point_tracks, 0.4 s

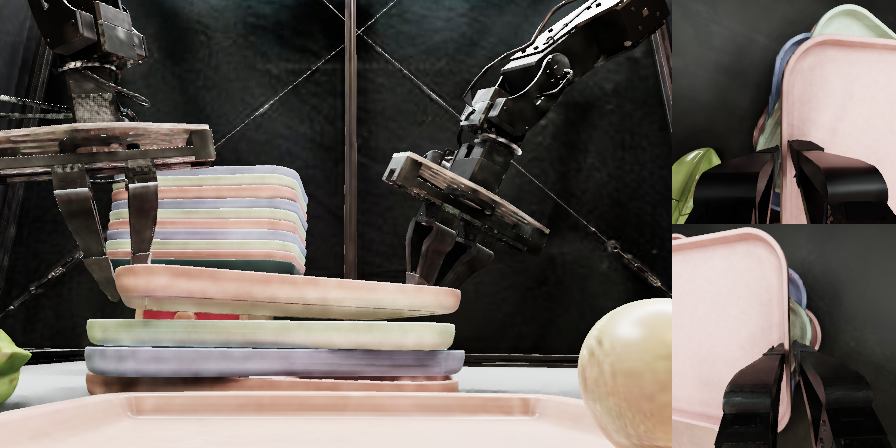R 72 67 379, -45 89 2, 86 43 26, 5. L -148 41 307, 19 98 -2, 89 -16 44, 5. Camera 36, 1 -97 26
0: (485.1, 177.3, 0.376)
1: (408.4, 296.8, 0.376)
2: (431.8, 308.0, 0.382)
10: (91.6, 114.4, 0.309)
11: (141.8, 279.7, 0.313)
12: (102.6, 287.6, 0.302)

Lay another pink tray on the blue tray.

0: (465.1, 72.0, 0.393)
1: (395.1, 189.2, 0.398)
2: (414.1, 198.8, 0.402)
10: (94.8, 17.8, 0.345)
11: (137.2, 166.7, 0.345)
12: (108.8, 169.9, 0.337)
